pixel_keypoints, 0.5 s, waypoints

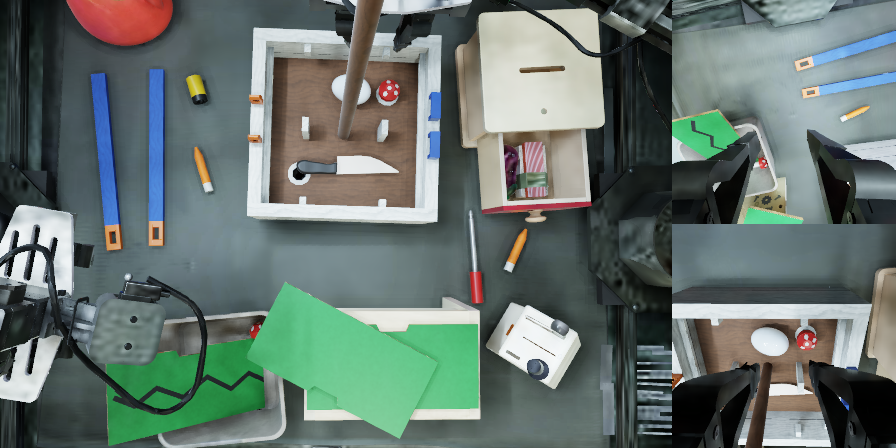R 44 -202 546, -5 14 99, 100 3 5, 39. L -254 62 485, -3 3 100, 18 -98 4, 42. Camera 701, 3 -3 -100

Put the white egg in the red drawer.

R521153556490247545537251542 L168616500253545500240643500
